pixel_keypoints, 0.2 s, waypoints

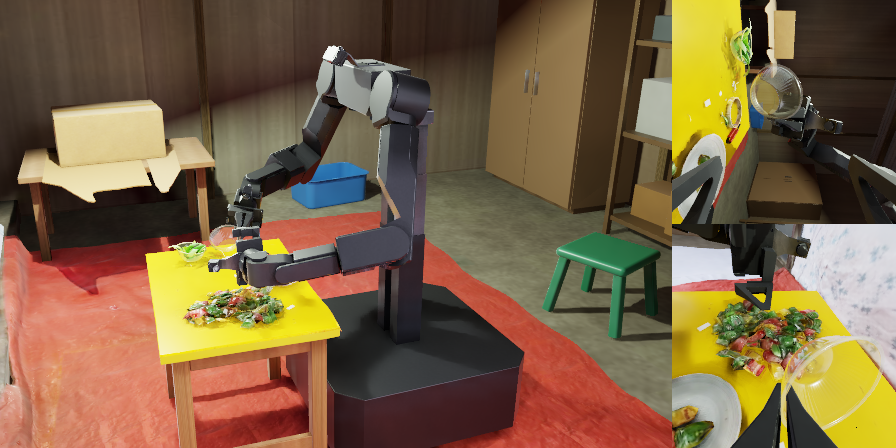R -267 35 1871, -5 68 -73, -99 -15 -7, 4. L -241 62 1730, -36 -28 89, -4 -95 -31, 99. Base. Camera 807, 0 -94 -34

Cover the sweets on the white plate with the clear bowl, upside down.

R413477503410514497405513498 L417555511403498510407566511 B500500500
